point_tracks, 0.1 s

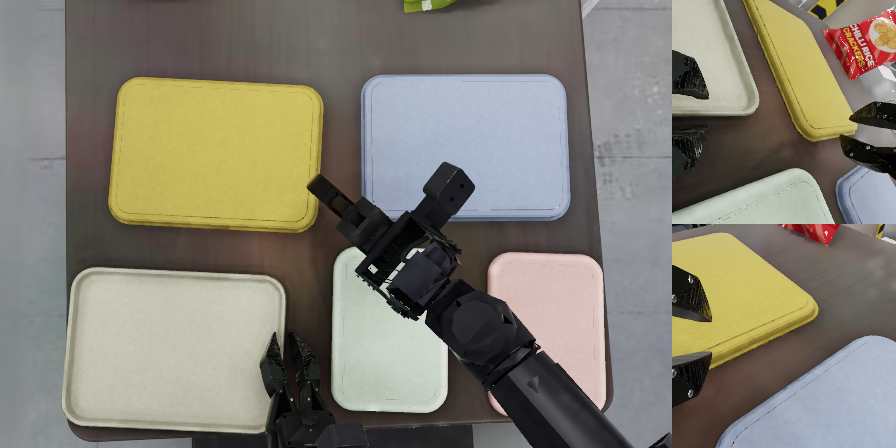R -21 -50 970, -48 -44 76, 58 50 65, 28. L -75 166 979, -22 -80 56, 88 9 47, 24. Camera 851, 1 -10 -99
0: (364.1, 225.7, 0.878)
1: (311.0, 179.2, 0.954)
2: (331.0, 197.2, 0.985)
10: (299.4, 420.9, 0.912)
11: (297.7, 340.4, 0.989)
12: (269.4, 340.1, 0.969)

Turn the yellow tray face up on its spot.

0: (364.6, 225.2, 0.878)
1: (307.9, 175.6, 0.948)
2: (334.6, 199.6, 0.990)
10: (302.7, 422.3, 0.905)
11: (304.3, 341.5, 0.986)
12: (269.3, 341.1, 0.961)
